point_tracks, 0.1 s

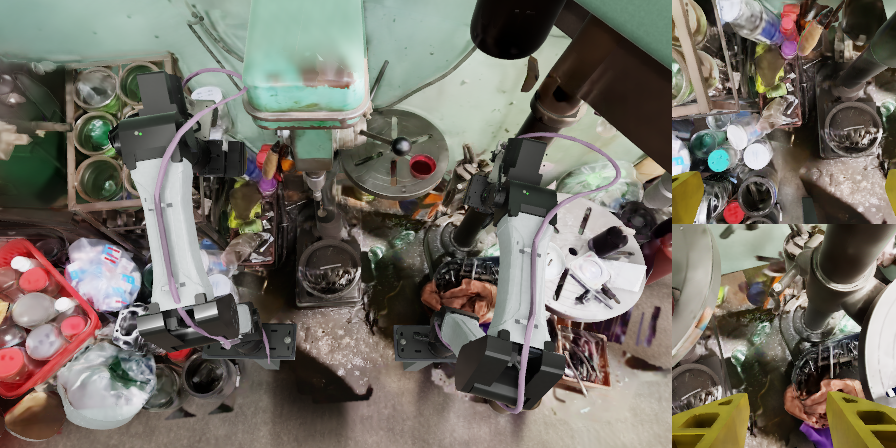R 317 -61 794, 16 -12 98, 96 27 -12, 40. L -241 -121 717, -2 -6 100, 100 2 2, 94. Camera 1288, 1 -46 -89
0: (501.5, 198.7, 0.677)
1: (471.7, 191.7, 0.798)
2: (500.2, 199.1, 0.791)
10: (186.1, 152.4, 0.597)
11: (239.9, 161.4, 0.718)
12: (179.6, 159.9, 0.715)

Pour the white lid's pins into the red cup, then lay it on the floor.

0: (515.0, 214.0, 0.674)
1: (489.9, 205.0, 0.794)
2: (512.0, 212.8, 0.786)
10: (186.1, 152.4, 0.597)
11: (239.9, 161.5, 0.718)
12: (179.6, 159.9, 0.715)
